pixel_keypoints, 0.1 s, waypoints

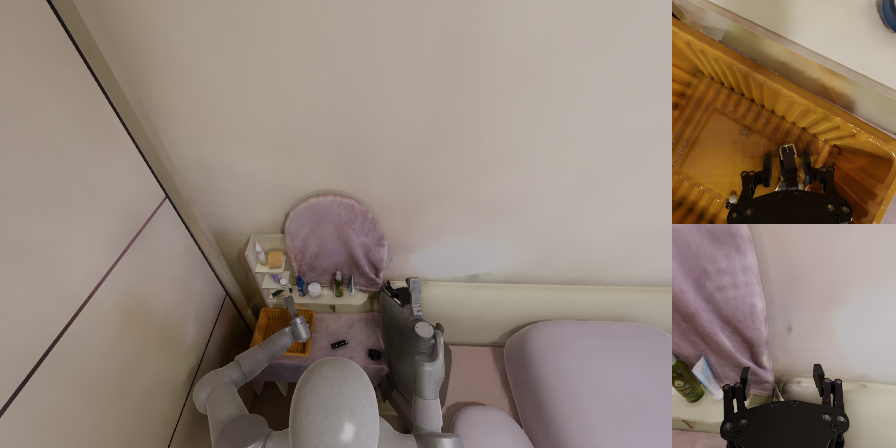R 255 242 1101, -12 -51 85, 99 -10 8, 71. L -187 501 1292, -19 34 92, 89 -34 31, 35. Camera 1288, -3 -71 -71

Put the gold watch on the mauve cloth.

L463656501464654496460657505
